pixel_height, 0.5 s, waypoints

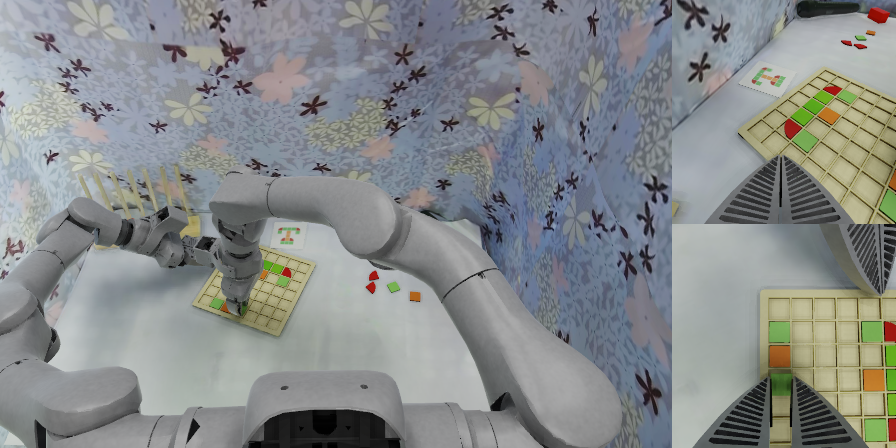R -201 969 591, -13 99 6, 36 -1 93, 21. L -272 975 732, 66 70 26, 37 0 -93, 0. Camera 998, 1 75 66, 100 -2 0

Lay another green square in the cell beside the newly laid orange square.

R238308024500499500498
